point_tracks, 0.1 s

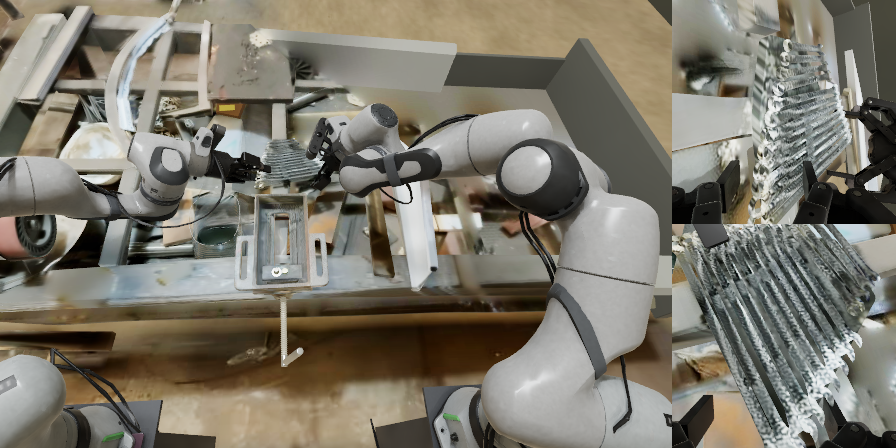R -57 -150 1104, -48 26 84, 28 -86 43, 88. L -217 -150 1084, 79 10 60, 59 -36 -72, 56. Camera 1152, 9 -51 -85
0: (336.1, 158.3, 1.003)
1: (311.9, 189.3, 1.080)
2: (322.7, 160.8, 1.127)
10: (224.2, 165.9, 1.011)
11: (269.2, 167.8, 1.056)
12: (257.9, 179.3, 1.111)

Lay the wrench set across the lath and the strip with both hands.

0: (336.2, 158.0, 1.004)
1: (311.9, 188.8, 1.081)
2: (322.8, 160.5, 1.128)
10: (224.5, 165.5, 1.013)
11: (269.5, 167.3, 1.058)
12: (258.3, 178.8, 1.112)
